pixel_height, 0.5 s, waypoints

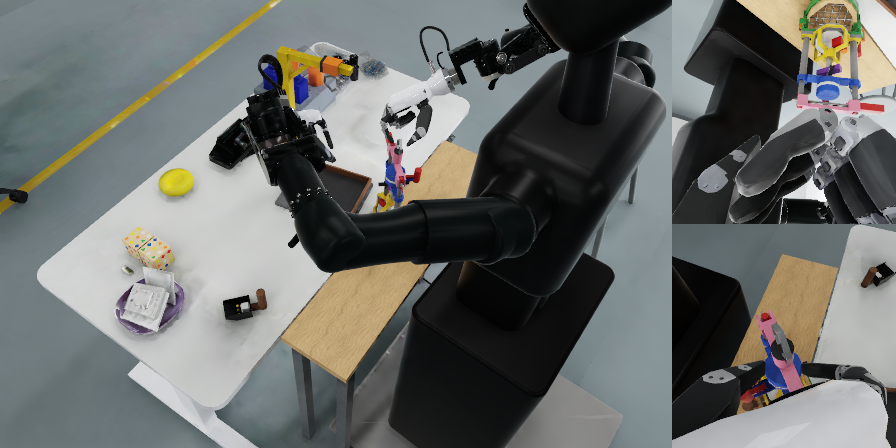R 143 851 906, -20 70 -69, -96 0 28, 28, tips -15 119 192, -16 175 200, -26 128 150, -48 134 143, -69 139 137. L -5 783 805, 75 66 -2, -10 13 99, 37, tips 58 127 193, 60 186 202, 60 135 146, 80 139 136, 101 145 128. Camera 1143, 0 78 62, 100 0 0

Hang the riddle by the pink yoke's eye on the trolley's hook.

R399154276500500500506t500501500i500499500 L332152361500500500504i500499500
